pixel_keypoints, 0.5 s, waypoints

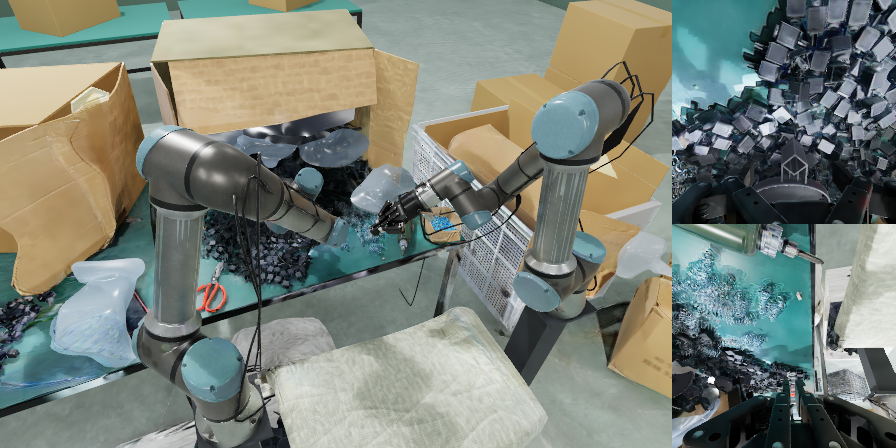R 118 18 1303, -78 54 33, 19 70 -69, 10. L -162 15 1418, -30 43 85, -90 15 -40, 87. Camera 1005, 0 -75 -66

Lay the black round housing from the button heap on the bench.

R571477500537506497540512503 L459483502435511501466504502
